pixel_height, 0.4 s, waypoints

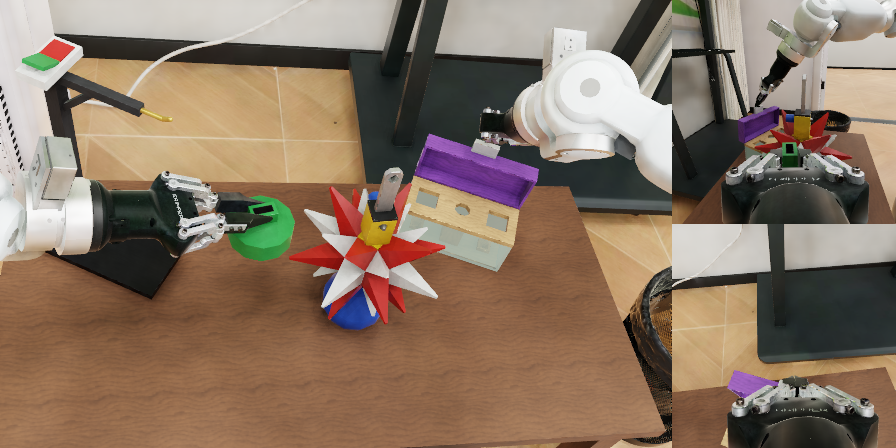R 332 693 712, 0 81 58, 100 0 -1, 0. L 19 632 493, 90 26 34, 35 0 -94, 18. Camera 1130, 13 79 60, 99 -16 0

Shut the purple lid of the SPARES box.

R482162430502499500500 L314194537500520499482
